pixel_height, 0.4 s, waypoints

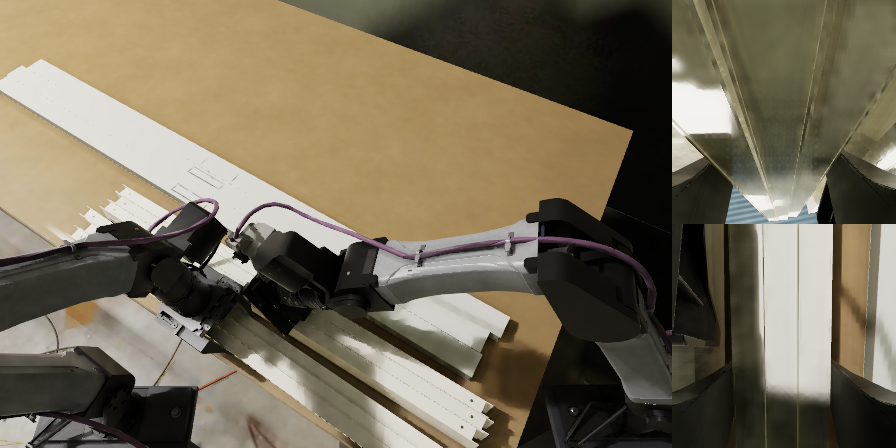R -91 716 336, -58 72 37, 54 0 84, 61. L -159 721 286, 23 97 4, 55 -16 82, 61. Camera 747, 0 82 57, 100 0 0

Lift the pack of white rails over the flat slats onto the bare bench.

R278293061500502499511 L235330030505500496520
